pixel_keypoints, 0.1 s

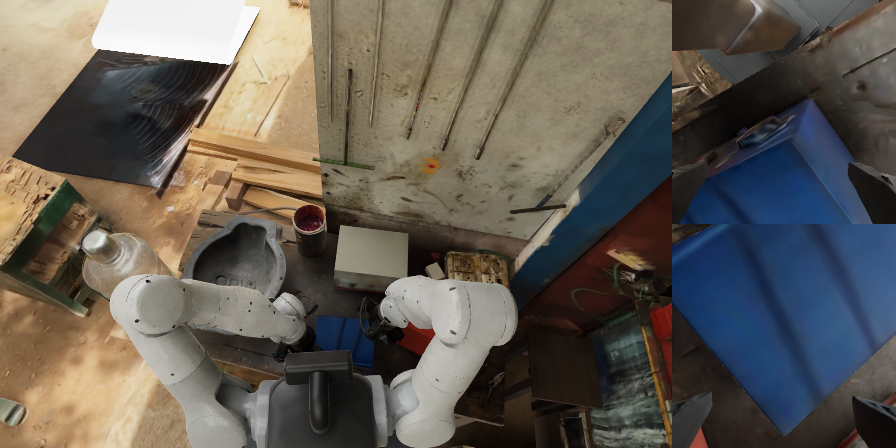R 110 296 1180, -24 46 86, -70 -69 17, 79. L -66 357 1144, 23 56 80, -70 -47 54, 80. Camera 1329, -1 -52 -86

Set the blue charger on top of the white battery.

R551631505550668502525627506 L464668498465671499488707500
